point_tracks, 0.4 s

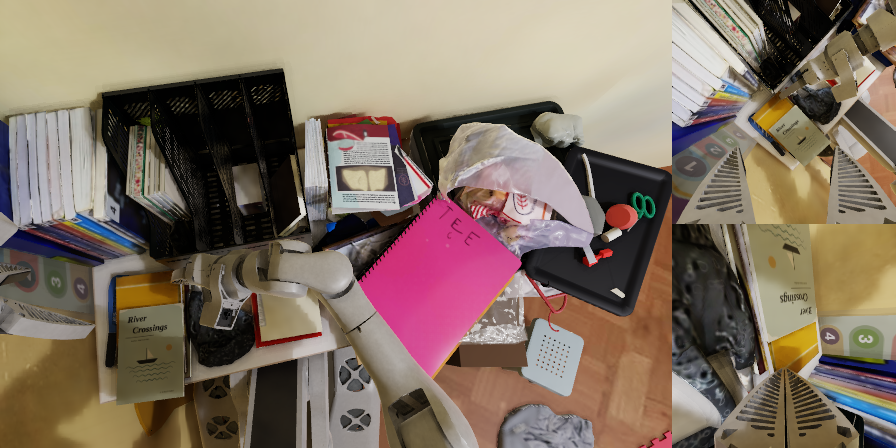R -339 116 788, -78 12 61, -61 -29 -73, 0. L -388 106 508, 3 28 96, 81 55 -19, 119. Camera 832, 3 -30 -95
0: (209.0, 276.5, 0.715)
1: (180.7, 279.5, 0.795)
2: (171.9, 277.8, 0.781)
10: (-34.8, 292.7, 0.393)
11: (86.8, 332.5, 0.495)
12: (18.9, 272.5, 0.521)

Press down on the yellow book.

0: (209.2, 276.8, 0.721)
1: (181.3, 279.8, 0.801)
2: (172.6, 278.1, 0.787)
